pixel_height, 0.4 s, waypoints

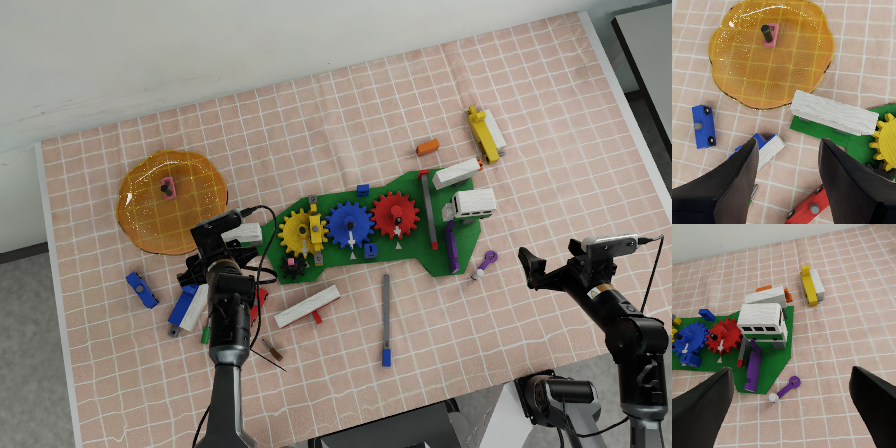R 374 920 196, -23 69 69, 97 14 18, 90. L -229 994 205, -32 85 43, 90 13 42, 46. Camera 1180, 0 97 26, 100 0 0

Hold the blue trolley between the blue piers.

R549251259500500500501 L155278093482479478501
